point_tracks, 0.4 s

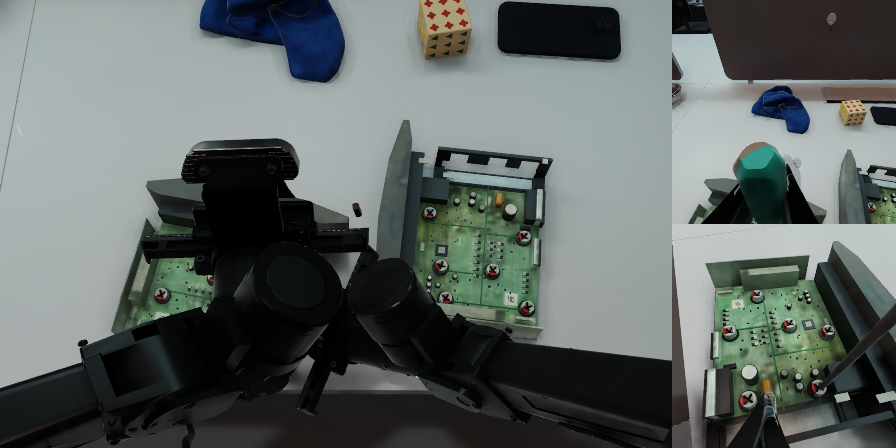R -53 95 809, -75 -9 65, 38 -86 33, 0. L -63 -41 645, -2 -76 64, 100 -3 -1, 20. Camera 847, -2 -38 -93
0: (375.9, 336.3, 0.731)
1: (280.7, 324.2, 0.806)
2: (288.6, 306.8, 0.813)
10: (253.1, 293.2, 0.568)
11: (284.1, 173.1, 0.645)
12: (236.1, 174.7, 0.645)

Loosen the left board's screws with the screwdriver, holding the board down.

0: (379.3, 339.6, 0.737)
1: (287.3, 328.9, 0.815)
2: (295.2, 311.7, 0.821)
10: (253.0, 294.3, 0.568)
11: (269.0, 174.0, 0.645)
12: (244.7, 175.1, 0.645)
